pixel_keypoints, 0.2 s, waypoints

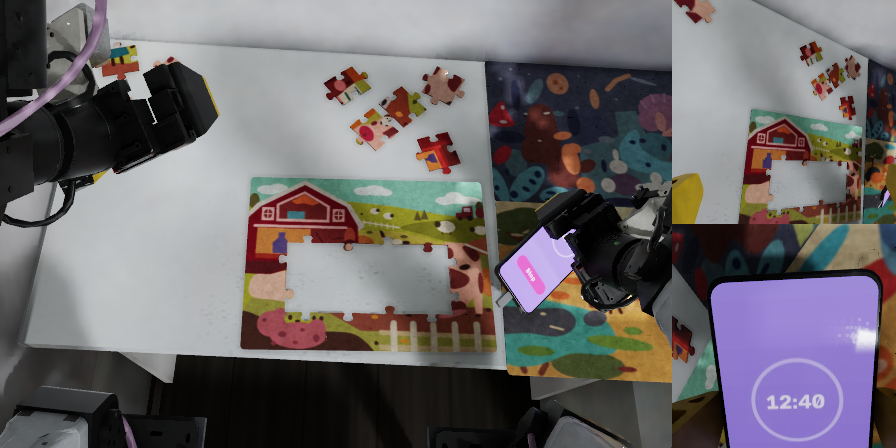R 278 22 729, -16 -16 97, 58 78 22, 74. L -163 -87 546, 33 -23 92, 87 -30 -39, 94. Camera 730, 5 -38 -92

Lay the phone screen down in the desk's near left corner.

R788550482700447452722522481 L227394541379304484308387528
